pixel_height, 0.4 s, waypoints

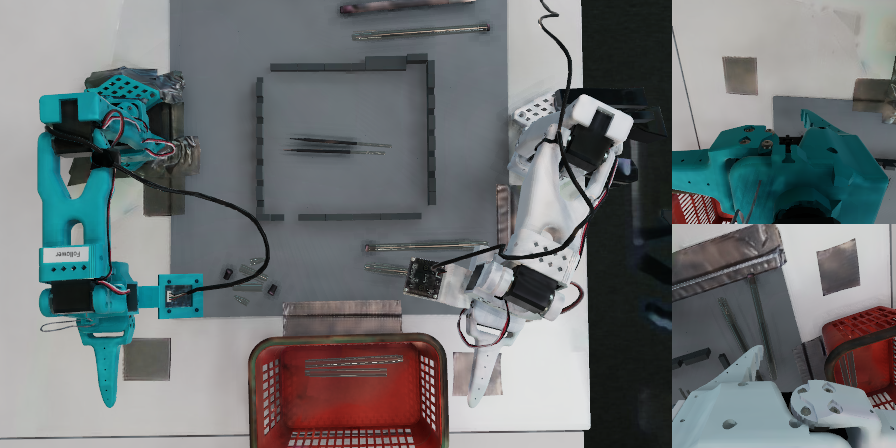R 131 741 -73, -6 99 -11, -27 -12 -96, 114. L -229 754 -76, -2 100 -8, -3 8 100, 114. Camera 865, -2 100 1, 100 2 0

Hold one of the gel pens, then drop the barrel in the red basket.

R455283094503488501466 L144291106494492499489
